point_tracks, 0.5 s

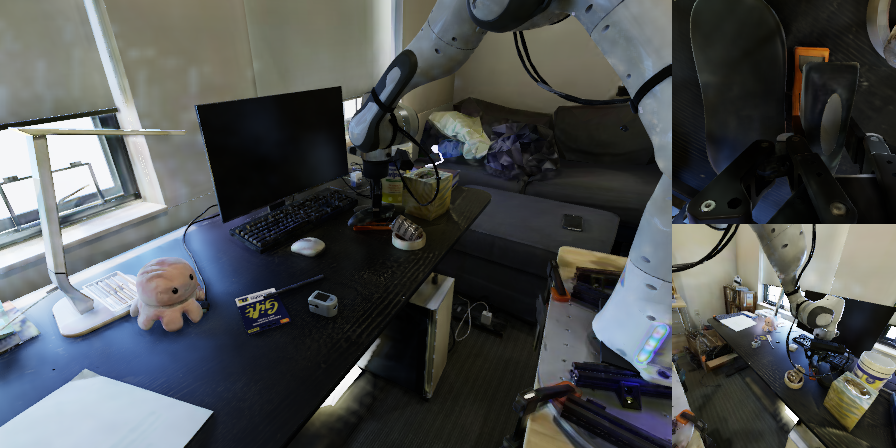R 121 -37 1081, 5 90 44, -4 44 -90, 36. Camera 506, -5 -90 -44
0: (375.7, 173.8, 1.029)
1: (375.4, 208.1, 1.106)
2: (376.6, 215.5, 1.056)

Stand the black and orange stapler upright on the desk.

0: (375.7, 173.7, 1.029)
1: (375.6, 210.2, 1.091)
2: (376.1, 212.9, 1.073)
